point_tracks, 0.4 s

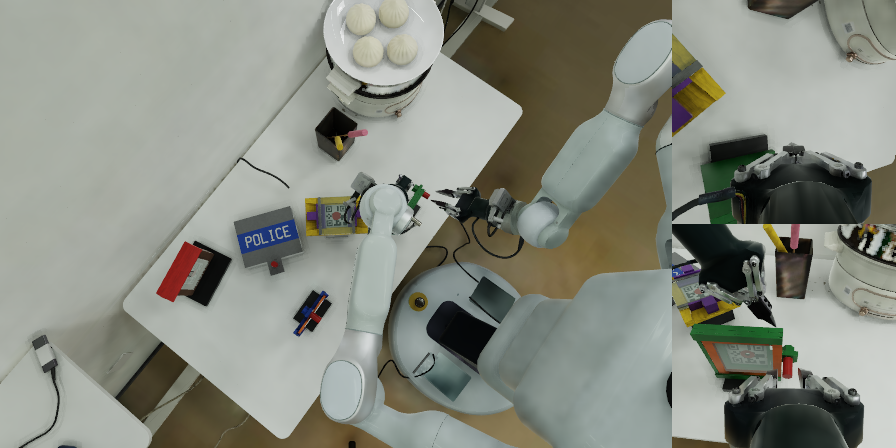R 269 -73 1092, -59 -26 77, 55 -83 14, 28. L 183 -100 1097, 30 -24 92, 51 -77 -37, 0. Camera 1176, 0 -17 -99
0: (473.7, 206.9, 1.000)
1: (431.3, 204.2, 1.089)
2: (440.5, 189.6, 1.095)
10: (396.4, 194.8, 0.987)
11: (405.7, 184.1, 1.094)
12: (401.4, 190.0, 1.101)

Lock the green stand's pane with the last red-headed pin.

0: (474.6, 207.1, 1.000)
1: (432.1, 204.5, 1.088)
2: (441.2, 189.8, 1.095)
10: (396.7, 194.6, 0.985)
11: (406.0, 183.7, 1.092)
12: (401.8, 189.7, 1.100)
